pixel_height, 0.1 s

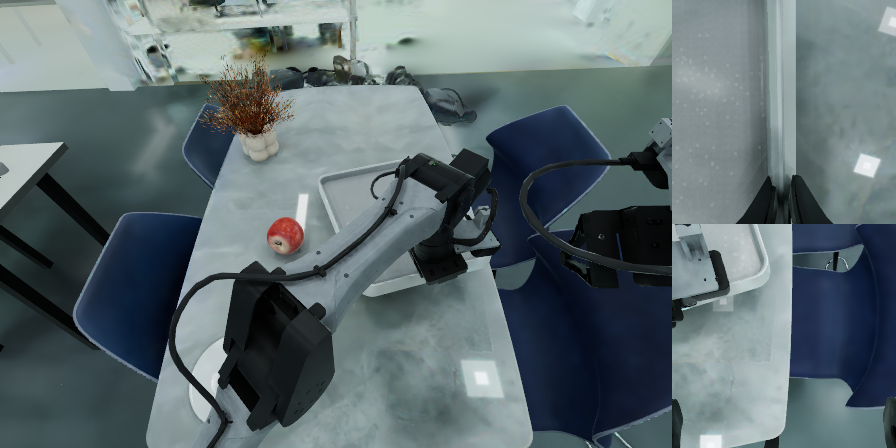R 285 297 192, 1 88 48, 100 1 -3, 98. L 148 499 302, 21 97 11, 25 5 -97, 8. Camera 616, -4 77 64, 100 5 0

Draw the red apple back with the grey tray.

R619256319 L425277081500503509492
